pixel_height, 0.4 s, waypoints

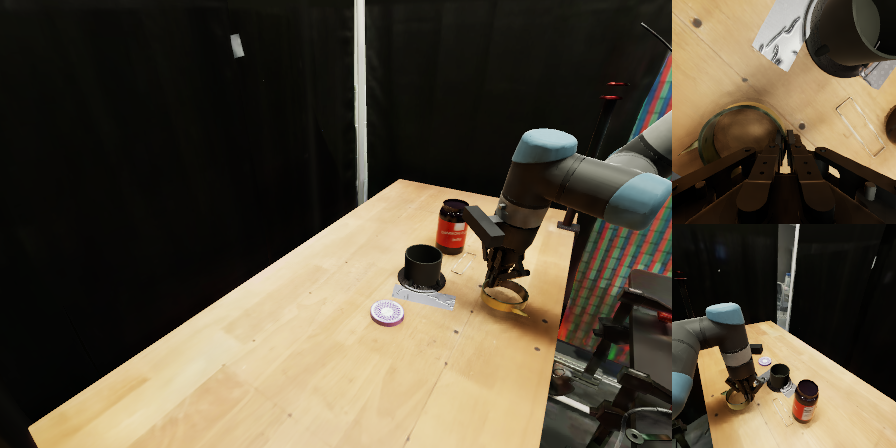R 310 421 539, -2 99 15, -16 -15 98, 4. Camera 464, -1 47 88, 100 3 0

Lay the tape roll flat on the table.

R490282040500499500496
